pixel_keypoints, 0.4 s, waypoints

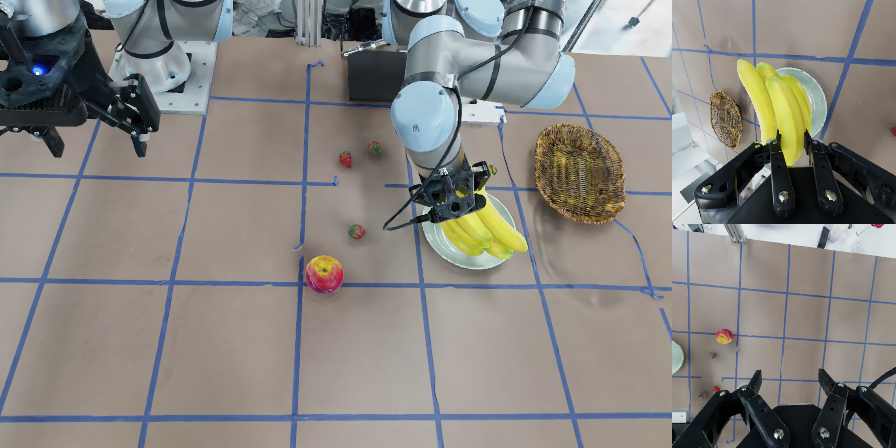R -278 -85 517, -11 54 84, -99 3 -15, 88. L 223 -47 814, 38 31 87, -90 32 29, 34. Camera 802, 6 -49 -87

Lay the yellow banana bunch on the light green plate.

R226267500 L606428512611469504622465516
